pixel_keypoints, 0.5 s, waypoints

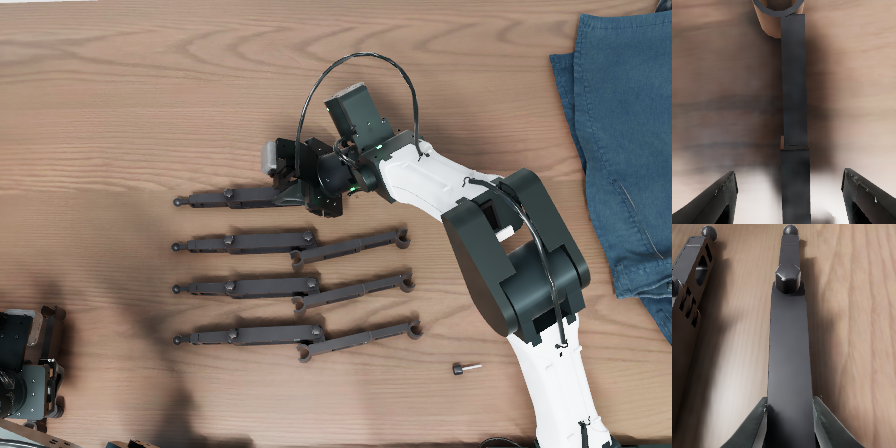R -82 -45 950, -80 24 56, -5 -94 34, 19. L -400 203 869, 4 0 100, 100 4 -4, 52. Camera 907, -2 -34 -94

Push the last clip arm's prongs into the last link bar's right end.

R510422499445470501445440498 L161758510238725509183720509
